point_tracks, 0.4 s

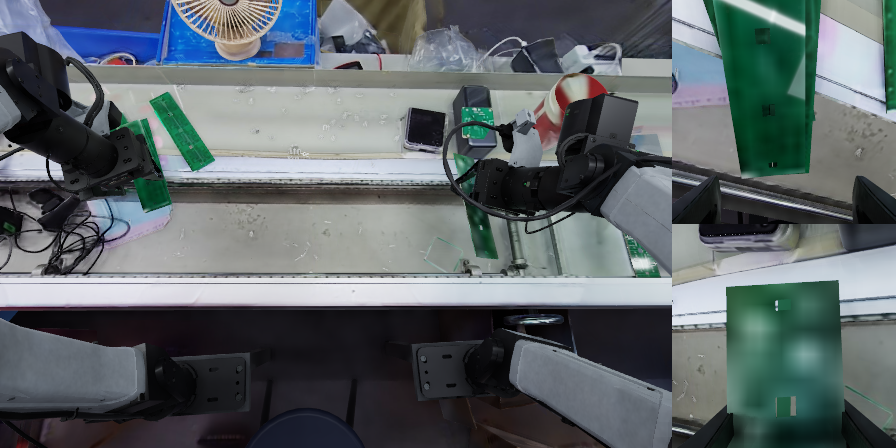R 218 -58 556, -39 -10 92, 90 16 40, 46. L -322 -70 548, 4 22 97, 92 -38 4, 63. Camera 684, 3 -30 -95
0: (536.8, 188.6, 0.446)
1: (453.5, 184.5, 0.543)
2: (483.2, 192.3, 0.569)
10: (79.5, 148.8, 0.431)
11: (161.9, 171.3, 0.549)
12: (113.2, 190.7, 0.546)

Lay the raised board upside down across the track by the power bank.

0: (541.1, 210.2, 0.460)
1: (472.5, 200.4, 0.571)
2: (501.2, 203.0, 0.582)
10: (92.7, 158.9, 0.450)
11: (165.1, 183.2, 0.571)
12: (115.1, 201.6, 0.559)
